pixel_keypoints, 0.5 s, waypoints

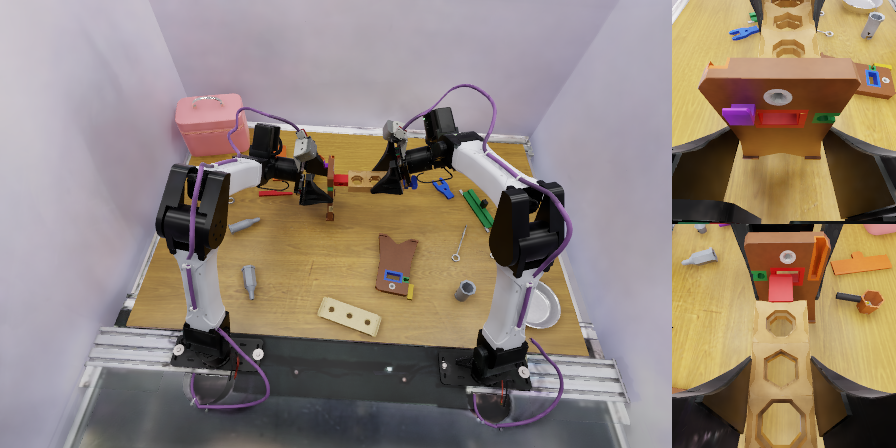R 96 -111 878, -94 17 29, 3 -82 57, 54. L -17 -101 912, 98 14 14, -4 83 -56, 82. Camera 843, 2 -54 -84

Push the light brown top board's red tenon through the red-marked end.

R586415501539438515538423489 L448432500493455513495430488
